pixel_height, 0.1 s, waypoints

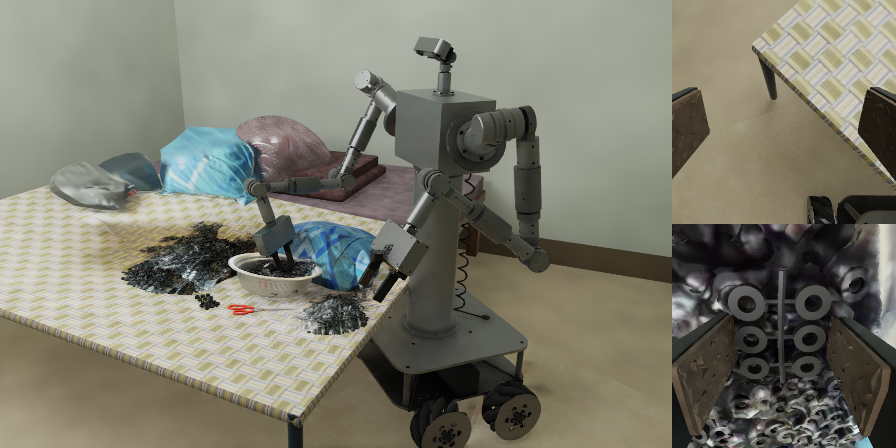R -181 863 1944, 27 96 7, 61 -23 75, 46. L 86 632 1282, -53 82 -19, -35 -1 93, 78. Camera 902, 0 34 94, 100 0 0

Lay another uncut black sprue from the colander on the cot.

R285264039501501500490 L372288270500500500500
